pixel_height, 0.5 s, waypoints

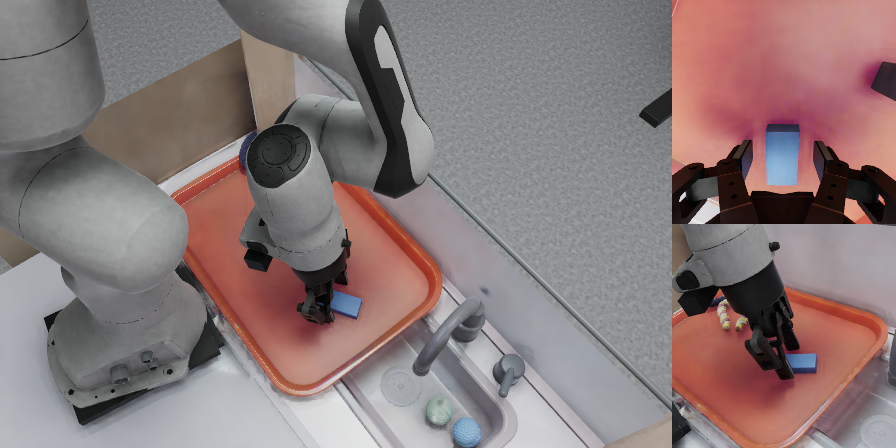R -4 813 346, 17 98 -6, 33 0 95, 54. Camera 845, 0 87 50, 100 0 0

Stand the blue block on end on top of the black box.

R333297032500500500460
